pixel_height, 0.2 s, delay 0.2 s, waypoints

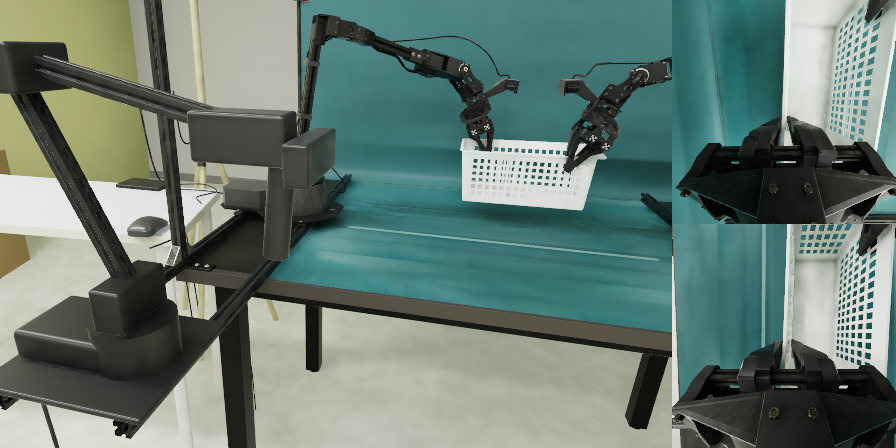R 508 228 1009, -47 88 11, 24 1 97, 7. L 385 236 1177, 43 90 -11, -23 -1 -97, 3. Camera 398, 0 35 94, 100 -1 0

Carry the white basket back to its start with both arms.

R573172165500499500493 L490156161500501500497
